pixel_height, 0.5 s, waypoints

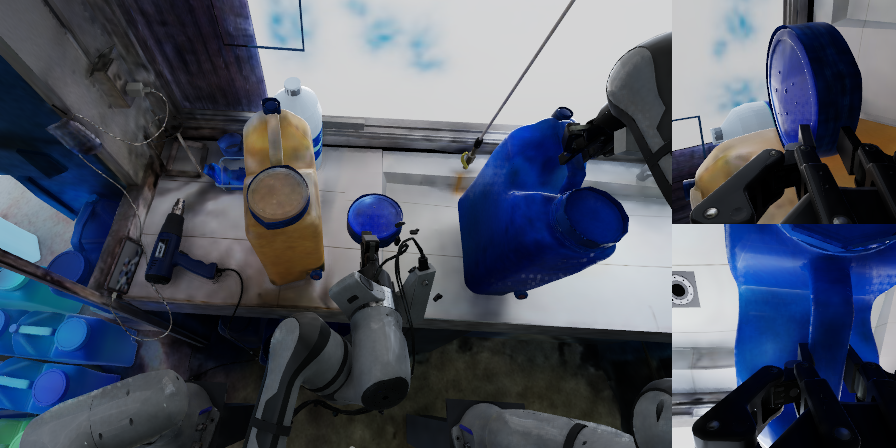R 479 591 433, -8 100 5, -99 -8 7, 29. L 72 723 308, -1 46 89, -3 89 -46, 27. Camera 1034, 1 90 44, 100 -1 0

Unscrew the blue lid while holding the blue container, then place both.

R635167422493498494472 L358254156499500497473
